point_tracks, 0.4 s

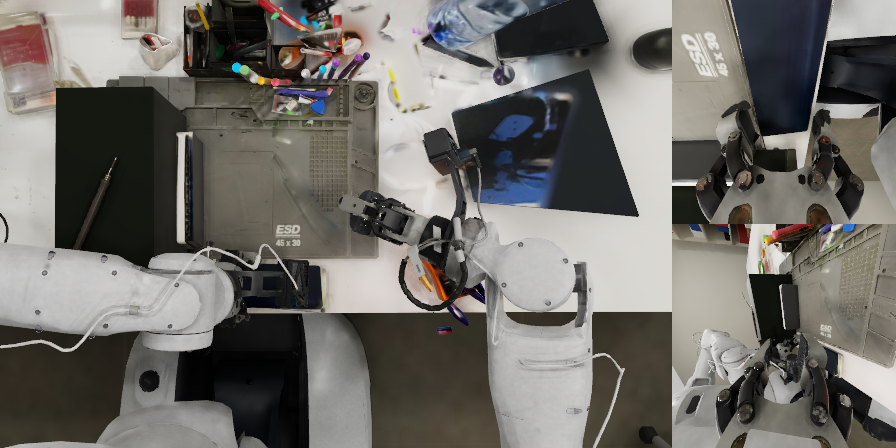R 21 -25 688, -82 -36 45, 42 15 89, 34. L -147 99 835, 13 4 99, -3 100 -4, 78. Camera 861, 1 -4 -100
0: (434.4, 239.1, 0.634)
1: (343.4, 201.4, 0.664)
2: (359.7, 209.1, 0.712)
10: (217.3, 292.1, 0.717)
11: (242.7, 316.7, 0.833)
12: (244.9, 255.0, 0.837)

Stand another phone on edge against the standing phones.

0: (434.2, 239.2, 0.634)
1: (343.1, 201.4, 0.663)
2: (359.8, 209.2, 0.713)
10: (216.7, 292.3, 0.712)
11: (242.9, 308.8, 0.830)
12: (244.2, 262.9, 0.833)
